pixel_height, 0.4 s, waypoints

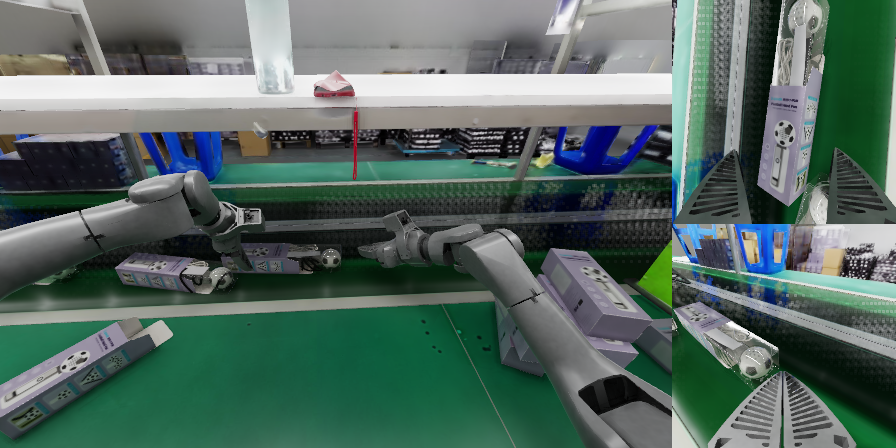R 78 491 654, -54 52 66, 77 0 64, 0. L -252 466 635, 5 80 60, 14 59 -79, 119. Base. Camera 577, 0 52 85, 100 0 0

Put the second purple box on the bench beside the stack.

R359248085500497500500 L250246107499505507500 B500500500
